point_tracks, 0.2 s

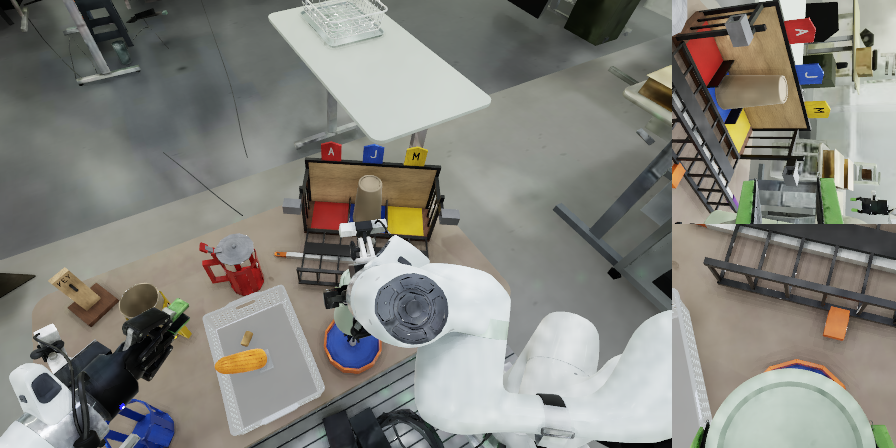R 41 124 701, -10 11 99, 98 -16 12, 69. L -251 144 596, 40 -52 75, 21 -75 -63, 30. Camera 943, 0 -60 -80
0: (370.1, 294.5, 0.582)
1: (334.5, 294.2, 0.695)
2: (380.5, 285.7, 0.706)
10: (116.9, 375.5, 0.506)
11: (179.1, 304.0, 0.581)
12: (180.7, 322.4, 0.612)

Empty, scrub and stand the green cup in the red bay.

0: (371.9, 275.7, 0.546)
1: (345.6, 277.2, 0.661)
2: (372.2, 272.3, 0.667)
10: (117.0, 375.5, 0.506)
11: (179.1, 303.9, 0.580)
12: (180.7, 322.4, 0.612)
